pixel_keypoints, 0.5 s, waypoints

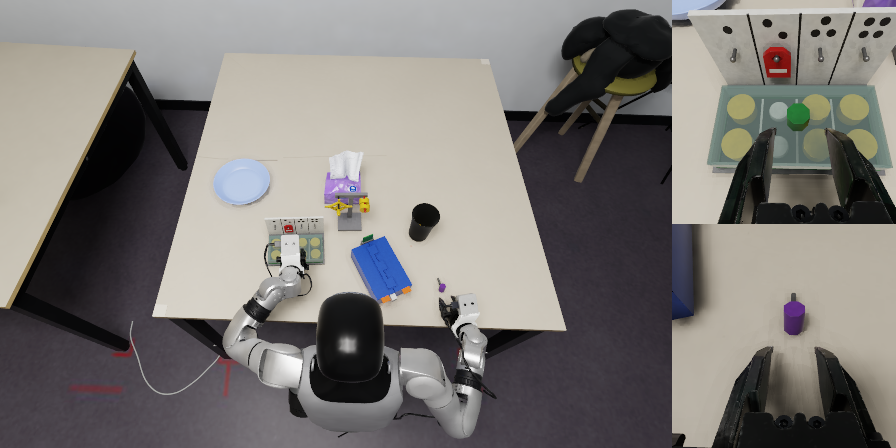R 318 217 1090, -14 -47 87, 99 -12 9, 32. L -121 76 1100, -4 -43 90, 100 -2 4, 36. Camera 1077, 1 -48 -87

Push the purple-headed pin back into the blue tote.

R623635523595597520615592521 L456573500470539500448540500
